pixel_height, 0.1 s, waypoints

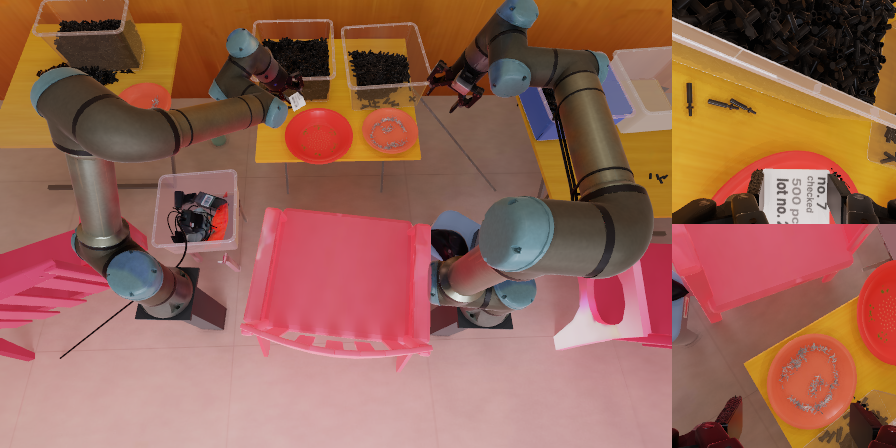R 309 817 726, -25 96 11, -85 -27 45, 75. L -121 986 886, 38 89 25, 85 -44 28, 46. Camera 1120, 2 92 39, 100 -2 0

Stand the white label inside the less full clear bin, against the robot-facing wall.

R405097258476517512501 L309094164515490465490
